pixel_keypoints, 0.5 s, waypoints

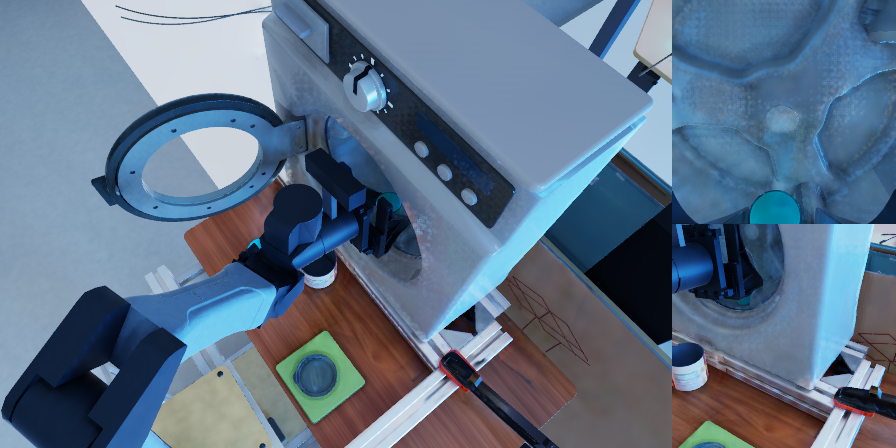R 85 -19 734, 80 -45 39, 60 60 -53, 57. Camera 791, 0 -46 -89

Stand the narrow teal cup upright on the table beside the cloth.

R491537503536457506572503504
